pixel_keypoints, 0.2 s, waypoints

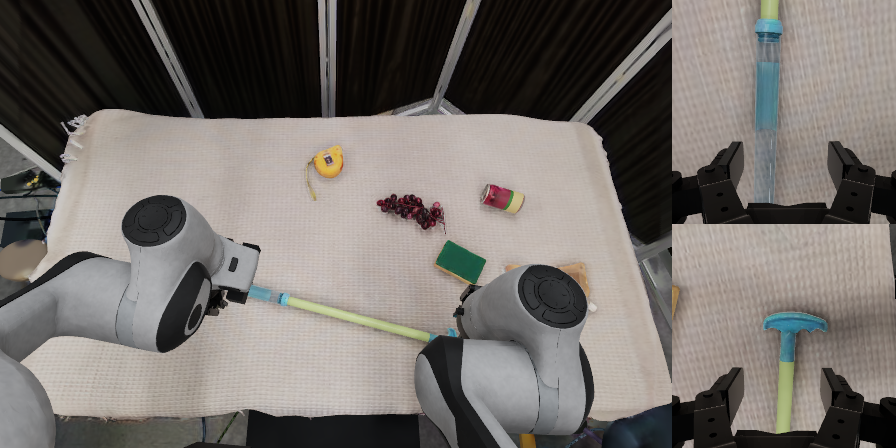R 226 197 701, 1 38 93, -19 91 -37, 52. L -209 118 734, -2 38 93, -20 91 -37, 58. Camera 867, 1 -39 -92

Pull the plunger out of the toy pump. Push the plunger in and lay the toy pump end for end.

R633648549615635540610691540 L386561549395618540408558542
